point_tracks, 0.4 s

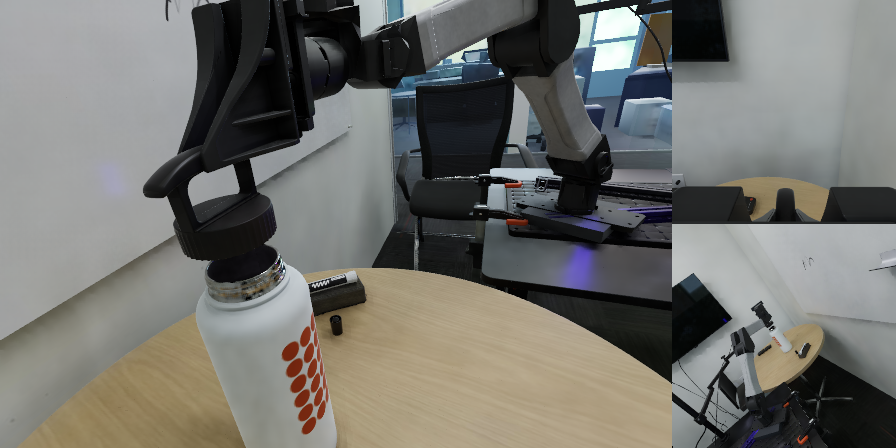R -85 -43 214, -41 44 -80, -90 -8 42, 15. Camera 354, -12 -90 -42
0: (298.1, 123.2, 0.310)
1: (226.7, 157.9, 0.206)
2: (187.2, 158.4, 0.221)

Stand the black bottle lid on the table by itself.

0: (319.8, 99.6, 0.295)
1: (232.0, 126.4, 0.198)
2: (209.7, 127.7, 0.208)
